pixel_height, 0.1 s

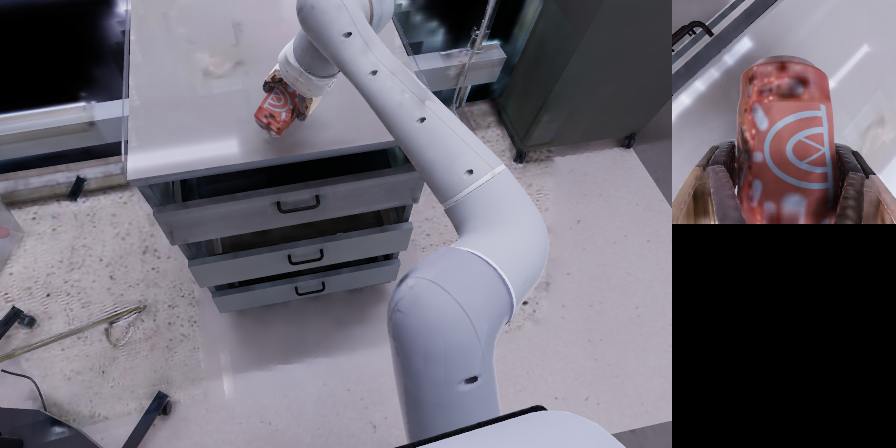R -91 596 590, -40 88 26, -78 -48 40, 65. Camera 672, 0 87 49, 100 0 0

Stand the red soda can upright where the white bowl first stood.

R280095082516494492460
